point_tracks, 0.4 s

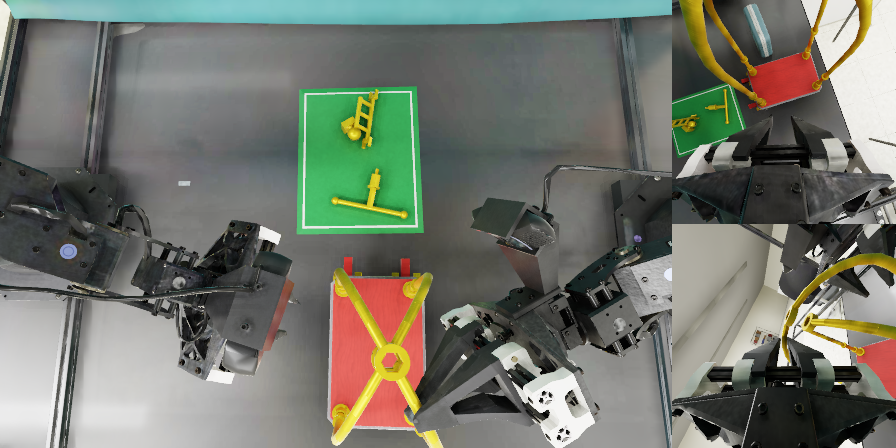R 69 148 355, -87 48 -8, -16 -12 98, 7. L -58 102 500, 59 36 72, -30 93 -22, 30. Camera 680, -4 -23 -97
0: (550.1, 335.4, 0.365)
1: (429.4, 420.4, 0.342)
2: (417.6, 402.5, 0.369)
10: (195.8, 287.9, 0.414)
11: (276.9, 337.4, 0.495)
12: (291.2, 294.1, 0.505)

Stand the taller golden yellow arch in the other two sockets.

0: (548.8, 335.3, 0.367)
1: (426.8, 417.1, 0.348)
2: (418.3, 403.8, 0.367)
10: (195.7, 287.9, 0.414)
11: (276.8, 337.6, 0.494)
12: (291.2, 293.8, 0.505)
